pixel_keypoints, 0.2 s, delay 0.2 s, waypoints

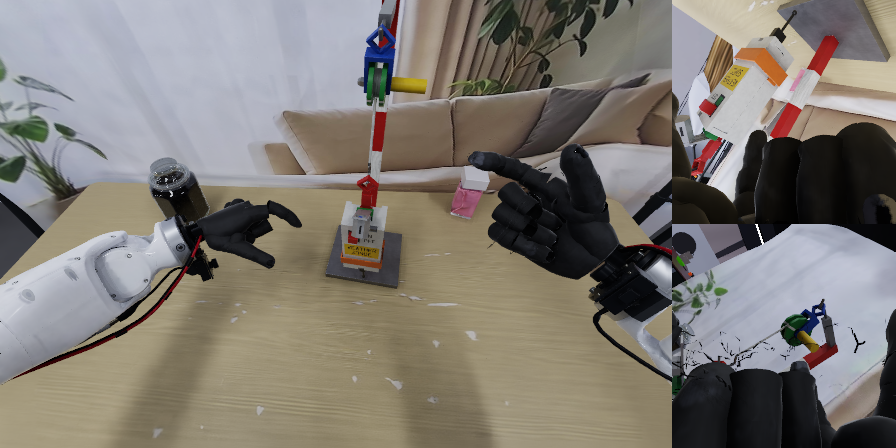R 172 -49 305, -54 -74 -41, 42 18 -89, 69, tips -15 -99 213, 1 -189 207, -4 -128 129, 4 -129 100, 23 -132 101. L -100 36 544, 85 52 0, 45 -73 51, 64, tips -38 117 201, -21 198 197, -21 139 96, -6 135 87, 10 128 81. Camera 621, -1 -68 -74

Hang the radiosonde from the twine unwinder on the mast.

done
